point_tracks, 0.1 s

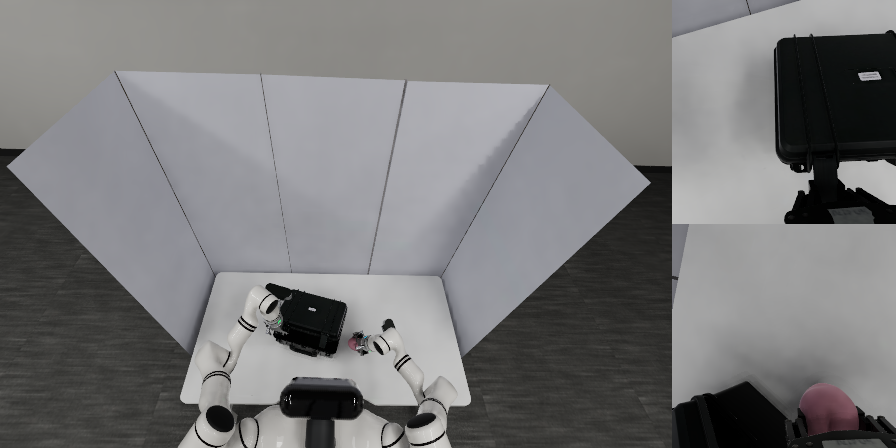R 93 508 1312, -22 36 90, 34 90 -28, 55. L -217 416 1206, 0 57 82, 96 22 -15, 22. Camera 1413, 3 -65 -76
0: (366.6, 343.3, 1.204)
1: (354.7, 334.9, 1.323)
2: (361.0, 352.8, 1.302)
10: (275.5, 321.3, 1.108)
11: (285.5, 332.4, 1.203)
12: (275.3, 329.4, 1.209)

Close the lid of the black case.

0: (365.6, 344.9, 1.190)
1: (354.1, 336.2, 1.310)
2: (359.5, 353.8, 1.289)
10: (275.9, 320.7, 1.094)
11: (283.4, 330.7, 1.192)
12: (278.6, 329.3, 1.195)
